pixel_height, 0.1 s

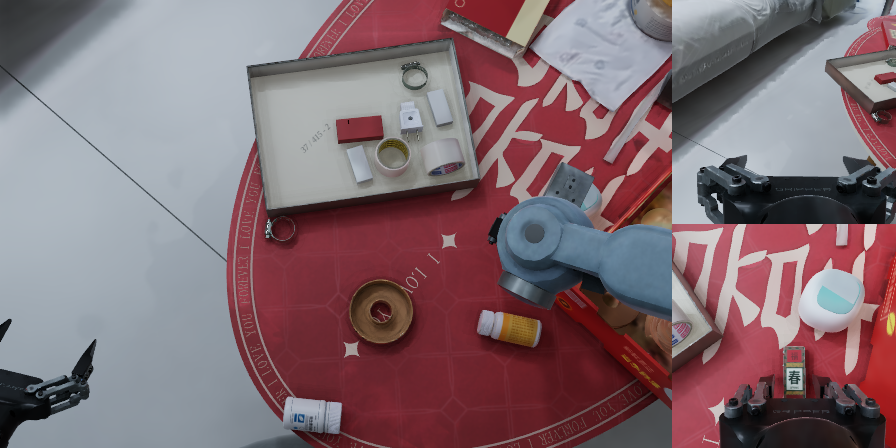R 243 1085 258, 11 97 23, 89 1 -46, 42. L -329 972 128, 20 59 78, 97 -3 -23, 104. Camera 1101, 0 97 25, 100 0 0

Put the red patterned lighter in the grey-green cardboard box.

R519243014500500499458
